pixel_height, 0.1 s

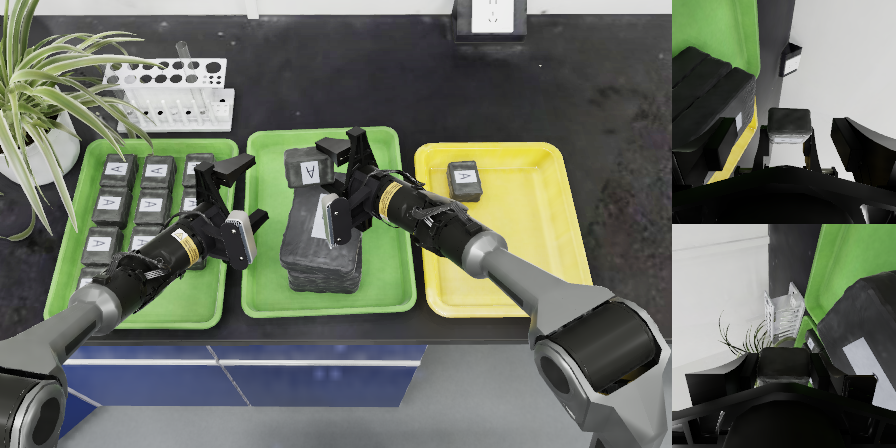R -16 710 485, -67 35 66, 8 91 -41, 53. L -127 707 439, 57 28 77, -11 -91 41, 84. Camera 896, -1 88 48, 100 1 0

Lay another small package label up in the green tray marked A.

R315162198504493503459 L257185201505501498501
